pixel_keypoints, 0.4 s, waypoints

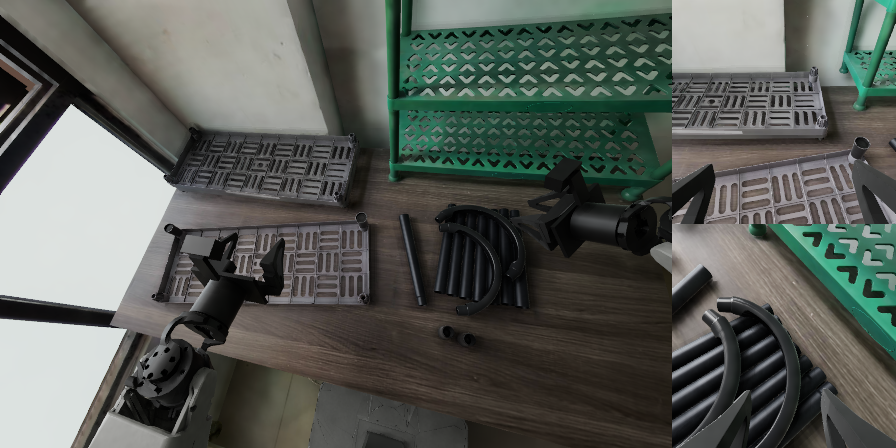R 349 -20 496, -31 -17 94, 74 -66 12, 45. L -135 31 461, 26 -70 66, 96 12 -25, 89. Camera 623, -20 -41 -89

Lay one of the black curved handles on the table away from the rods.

R786507496690509496714471498
